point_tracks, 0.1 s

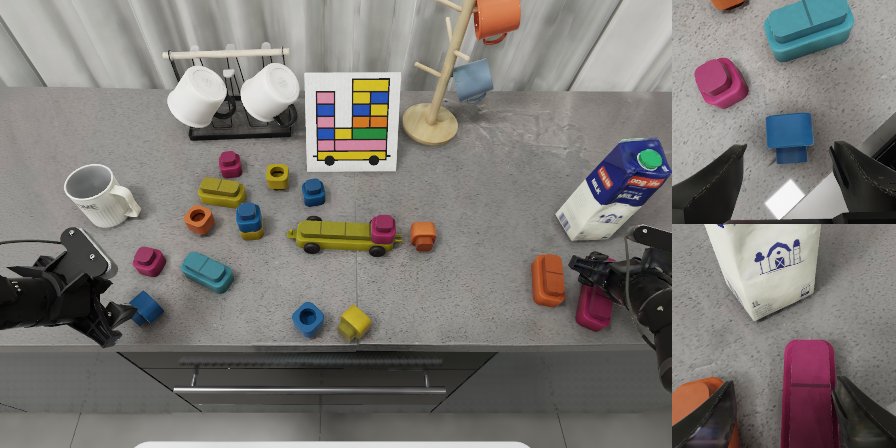R 448 74 693, 24 -18 95, 92 37 -17, 63. L -327 113 628, 23 12 97, 75 61 -26, 48. Camera 697, 1 -55 -84
0: (643.8, 294.1, 0.579)
1: (585.3, 259.8, 0.700)
2: (637.2, 279.3, 0.686)
10: (41.9, 305.3, 0.512)
11: (129.2, 315.8, 0.619)
12: (100.8, 285.2, 0.637)

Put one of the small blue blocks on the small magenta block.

0: (650.0, 289.5, 0.579)
1: (592.8, 253.3, 0.699)
2: (644.6, 275.0, 0.685)
10: (40.5, 308.7, 0.528)
11: (124.6, 321.0, 0.634)
12: (96.4, 293.8, 0.652)
